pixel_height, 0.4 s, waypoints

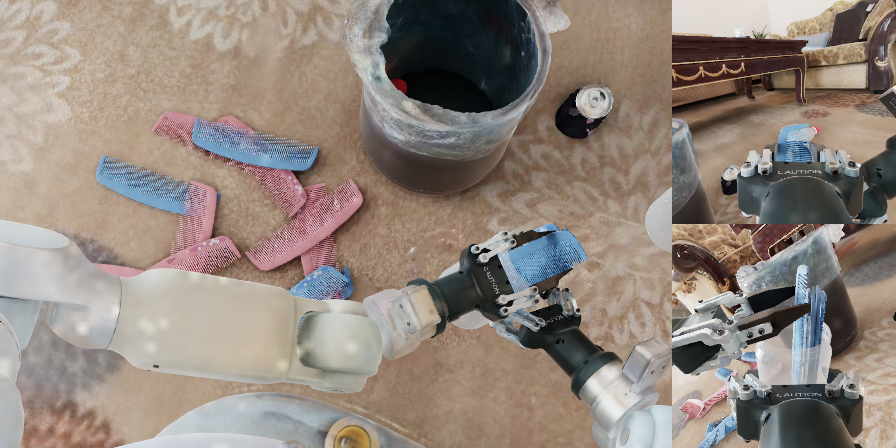R 211 1062 255, -53 37 77, 81 50 31, 86. L 265 970 258, 89 20 40, 39 11 -91, 48. Camera 1215, 0 96 29, 100 0 0

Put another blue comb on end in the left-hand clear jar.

R498273153500500500459 L554257239500500501518
